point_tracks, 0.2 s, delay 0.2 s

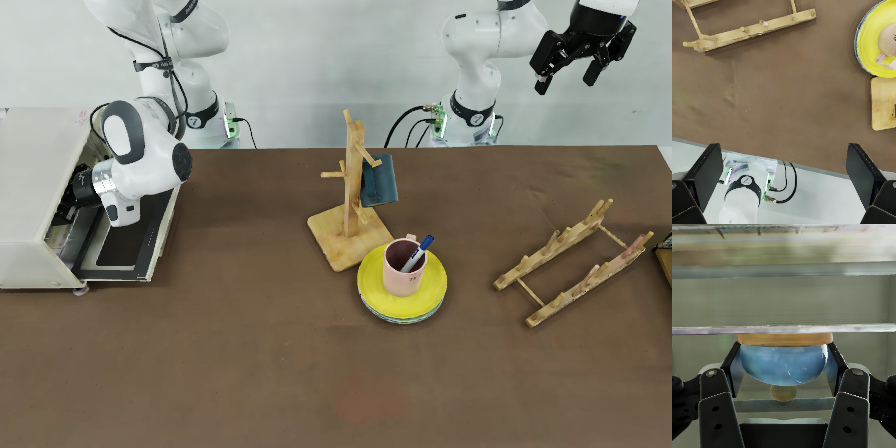R -607 -44 973, -94 21 29, -1 80 -60, 61. L 376 -225 775, -1 59 81, -96 21 -17, 87. Camera 892, 1 -59 -81
0: (88.7, 189.5, 0.939)
1: (50.5, 187.9, 0.997)
2: (35.6, 218.1, 0.948)
10: (596.6, 19.3, 0.678)
11: (534.5, 93.2, 0.766)
12: (591.5, 82.6, 0.784)

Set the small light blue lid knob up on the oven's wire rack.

0: (89.3, 190.6, 0.939)
1: (53.4, 184.5, 1.006)
2: (33.7, 224.6, 0.941)
10: (596.6, 19.3, 0.678)
11: (534.6, 93.3, 0.766)
12: (591.5, 82.6, 0.784)
